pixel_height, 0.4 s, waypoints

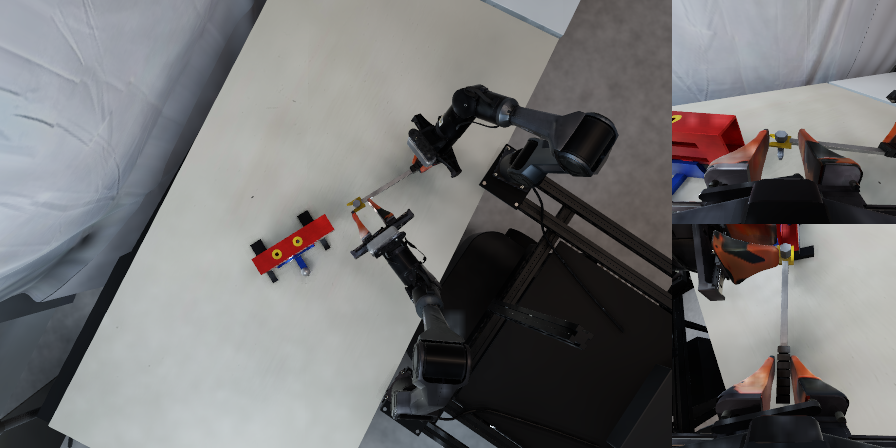R 190 1368 201, -35 82 -46, -52 24 82, 16. L 58 1350 91, -58 23 78, 80 -1 59, 36. Camera 1469, 0 100 4, 100 0 0

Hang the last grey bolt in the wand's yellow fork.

R420164101502501501484 L362234118494501497501
